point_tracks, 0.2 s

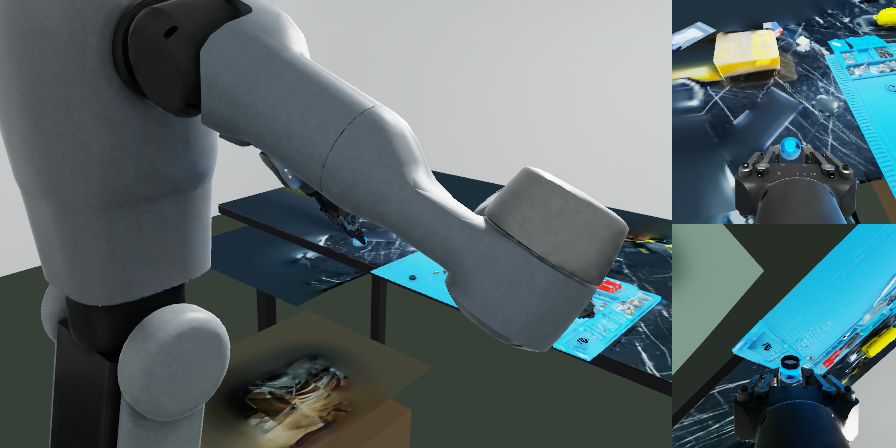R 400 132 980, 57 46 68, -15 -76 64, 31. L 51 34 1393, 49 66 57, 54 29 -79, 31. Camera 511, 0 -94 -33
0: (562.7, 276.8, 0.898)
1: (592.9, 320.3, 0.964)
2: (579.9, 293.7, 0.996)
10: (332.5, 203.3, 1.324)
11: (365.1, 242.6, 1.373)
12: (352.4, 235.7, 1.413)

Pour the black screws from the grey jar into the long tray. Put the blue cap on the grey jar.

0: (535.1, 261.3, 0.937)
1: (550.8, 302.6, 1.018)
2: (547.7, 285.7, 1.035)
10: (332.1, 196.8, 1.319)
11: (363.2, 235.5, 1.372)
12: (353.8, 230.5, 1.402)
